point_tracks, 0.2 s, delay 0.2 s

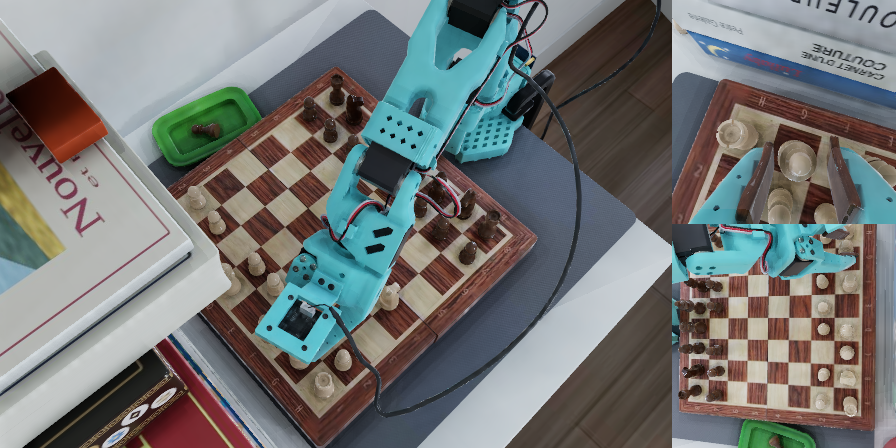R -34 92 505, -38 85 36, -86 -47 21, 20. Camera 573, 0 -44 -90
0: (350.8, 209.6, 0.462)
1: (314.7, 350.1, 0.500)
2: (272.6, 325.0, 0.509)

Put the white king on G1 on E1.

0: (350.7, 210.9, 0.463)
1: (304.3, 344.2, 0.505)
2: (283.5, 331.7, 0.509)
